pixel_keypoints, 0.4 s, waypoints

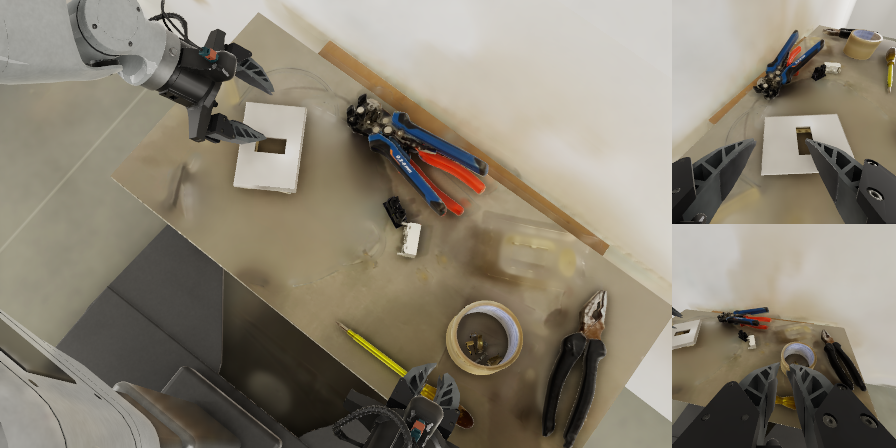R 110 173 931, 41 -53 74, 87 48 -14, 15. L -101 -151 1127, 69 29 66, -15 95 -26, 62. Camera 1105, 0 -26 -97

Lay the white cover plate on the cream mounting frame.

R560849500586722500610743500 L269295432360364439351271440
